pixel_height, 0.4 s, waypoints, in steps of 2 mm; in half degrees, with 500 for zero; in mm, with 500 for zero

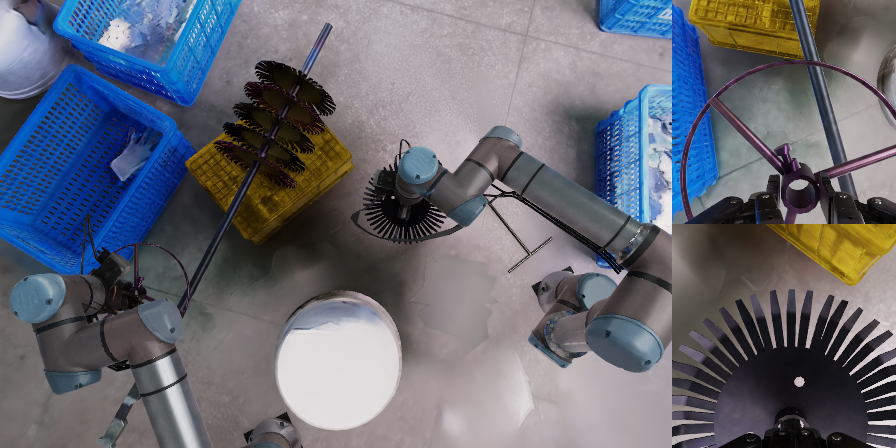R 182 1241 266, 6 100 -4, 23 3 97, 1. L -450 1072 23, 7 100 4, 76 -3 -64, 35. Camera 1463, 0 99 16, 100 0 0

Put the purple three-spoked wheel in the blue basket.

R377260128501498500513 L077238196510499519465
